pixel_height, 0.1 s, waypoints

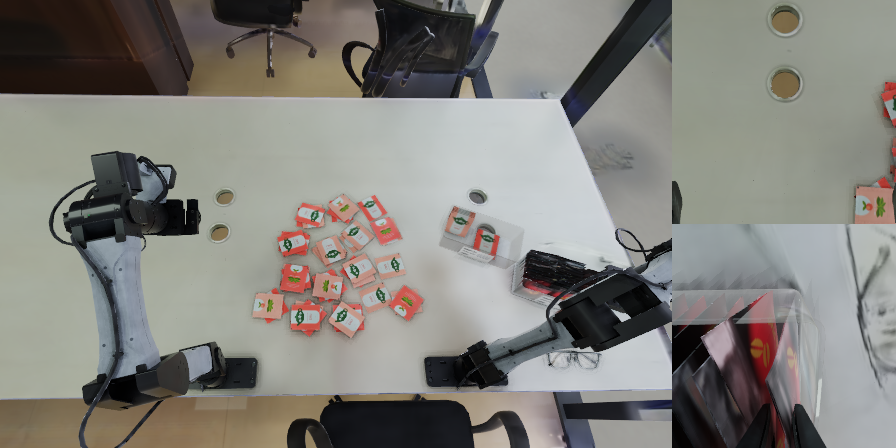R 671 871 252, -2 100 0, -34 -1 -94, 10. L -322 664 358, -2 88 48, 100 0 3, 98. Camera 969, 2 89 46, 100 -2 0

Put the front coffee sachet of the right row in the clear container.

R596299095499497500499 L173217305
